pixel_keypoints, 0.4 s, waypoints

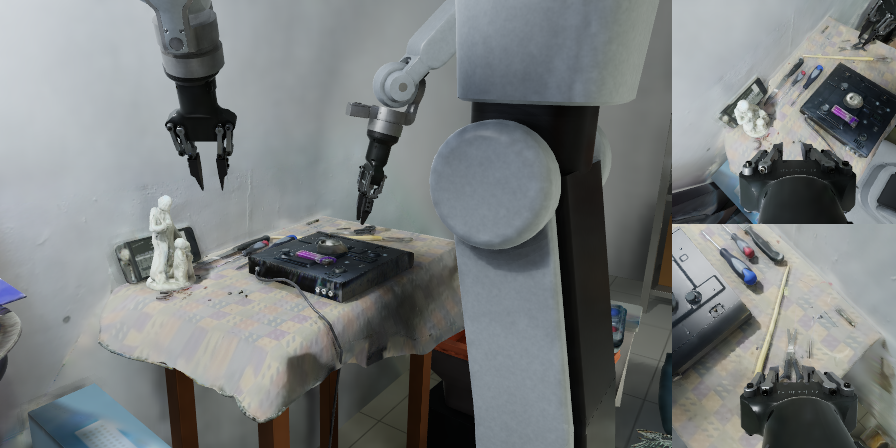R 54 -15 1199, -25 95 21, -20 -26 94, 35. L -183 -60 803, -1 76 65, 100 -1 3, 28. Camera 352, 0 -96 -27

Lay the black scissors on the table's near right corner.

R527428503516510506511502500 L365331500395439500360439500
